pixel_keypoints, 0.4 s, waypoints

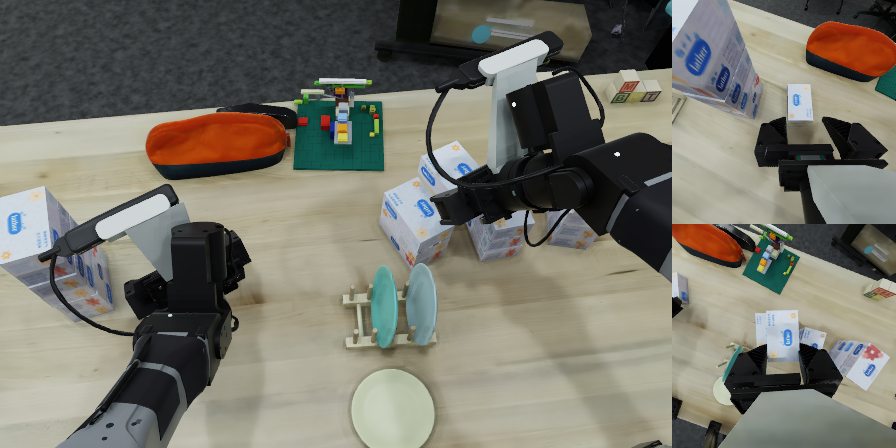R 174 -45 715, -28 0 96, 87 -43 25, 58. L -223 53 774, -38 -25 89, 86 -45 24, 80. Camera 768, 0 -49 -87

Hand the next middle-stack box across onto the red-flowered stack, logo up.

R683440498611463502647434495 L359600501380532503314582499
